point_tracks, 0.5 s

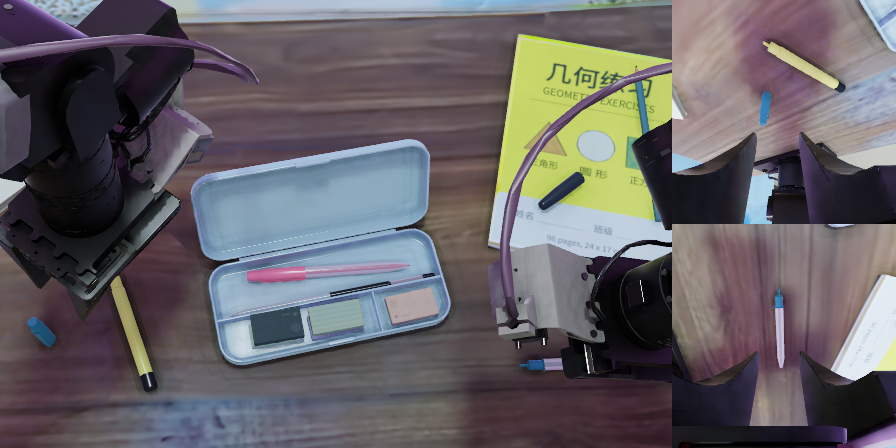R 211 96 655, -39 36 85, -4 -93 38, 39. L -206 47 630, -11 42 90, 82 55 -16, 40. Camera 699, 6 -41 -91
0: (716.3, 302.3, 0.553)
1: (604.7, 380.2, 0.644)
2: (593.3, 308.5, 0.666)
10: (35.5, 218.3, 0.522)
11: (99.6, 307.6, 0.625)
12: (39.8, 263.4, 0.635)

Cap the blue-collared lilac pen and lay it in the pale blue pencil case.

0: (710.0, 309.8, 0.563)
1: (602.4, 390.4, 0.652)
2: (589.9, 318.5, 0.676)
10: (-8.5, 230.6, 0.523)
11: (71.9, 312.9, 0.627)
12: (6.8, 277.4, 0.635)
